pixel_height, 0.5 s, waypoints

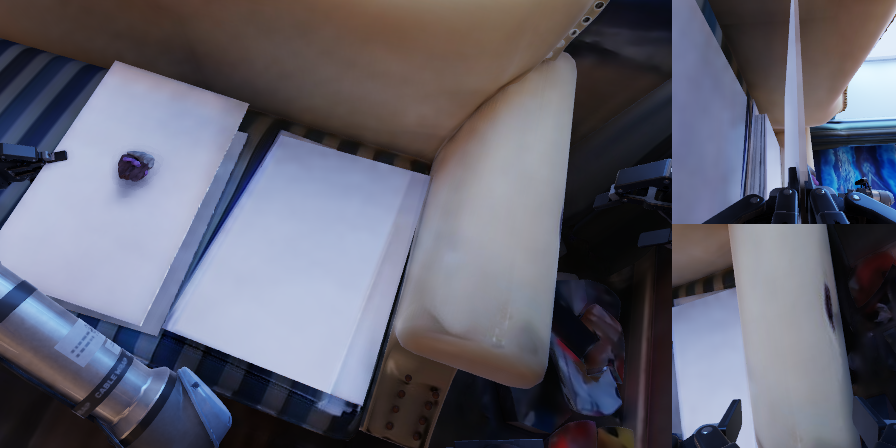R 381 511 239, -37 91 20, 80 42 -43, 87. L -553 736 484, 95 5 30, 7 -100 -3, 7. Camera 875, 1 91 42, 100 -1 0

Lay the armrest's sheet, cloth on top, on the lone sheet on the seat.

R618222364500500500501 L051166114500501501493
